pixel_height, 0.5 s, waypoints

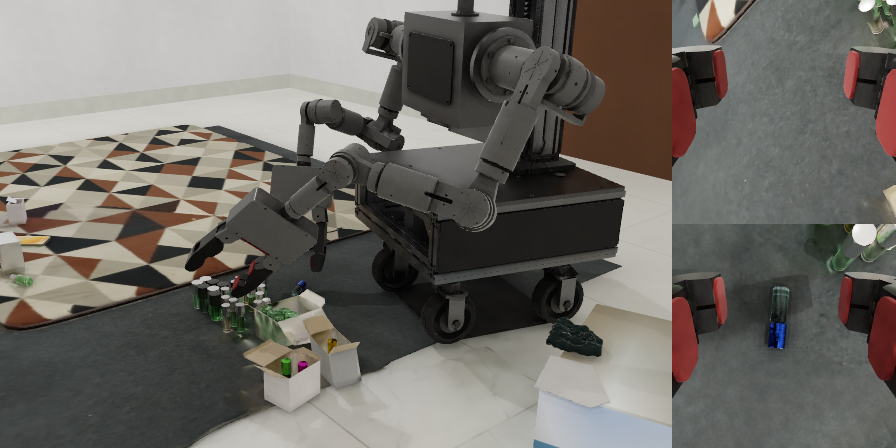R -118 857 2002, -9 92 -38, -97 0 23, 106. L -285 720 1626, -64 67 38, 76 63 17, 106. Camera 947, 0 34 94, 100 0 0

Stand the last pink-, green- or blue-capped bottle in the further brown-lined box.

R296275060504503499481 L215276225500500500499
